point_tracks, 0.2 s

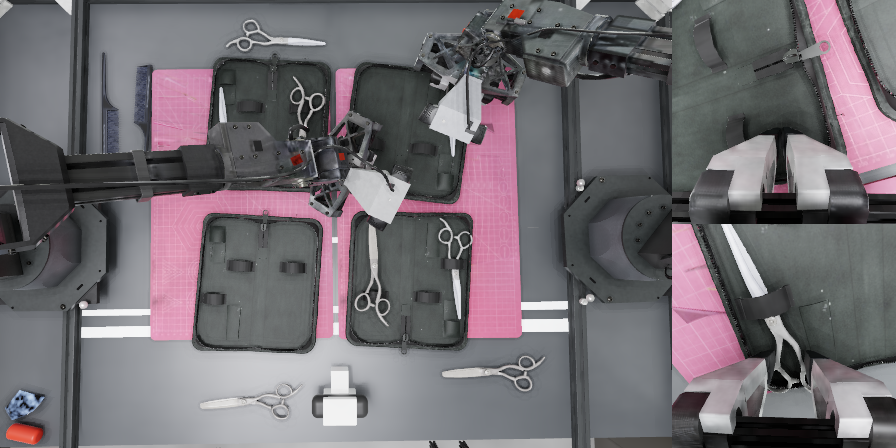R 192 -220 683, 0 1 100, -93 -36 0, 23. L 50 -94 686, 44 -9 89, -40 87 29, 0. Camera 700, 0 -5 -100
0: (478.4, 59.9, 0.563)
1: (465.3, 94.3, 0.683)
2: (440.9, 84.8, 0.683)
10: (333.8, 164.4, 0.579)
11: (363.9, 172.5, 0.689)
12: (369.0, 161.4, 0.683)

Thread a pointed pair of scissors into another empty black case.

0: (475.0, 62.3, 0.570)
1: (456.9, 94.6, 0.690)
2: (445.6, 90.3, 0.690)
10: (332.3, 165.1, 0.588)
11: (360.6, 173.4, 0.699)
12: (365.7, 162.5, 0.693)
